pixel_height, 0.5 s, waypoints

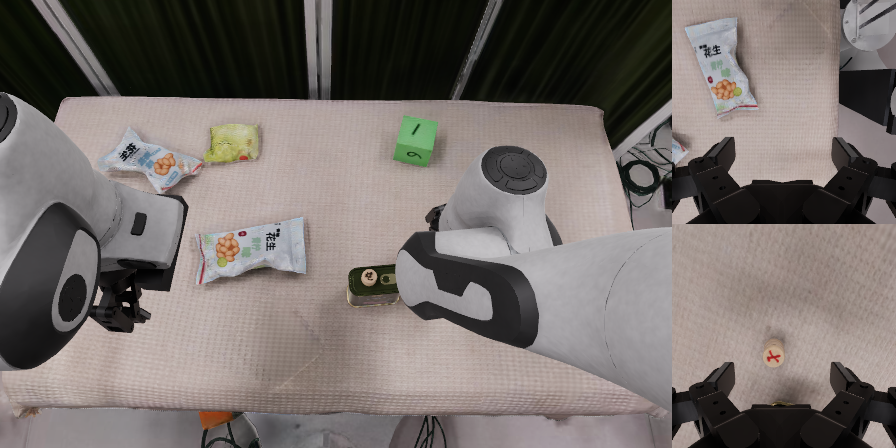R 196 770 244, 0 100 -1, 34 0 -94, 85. L -225 573 159, 1 100 -2, -8 -2 -100, 85. Camera 839, 1 93 38, 100 -1 0

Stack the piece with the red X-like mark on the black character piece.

R440261043500500500501 L150279266500500500500
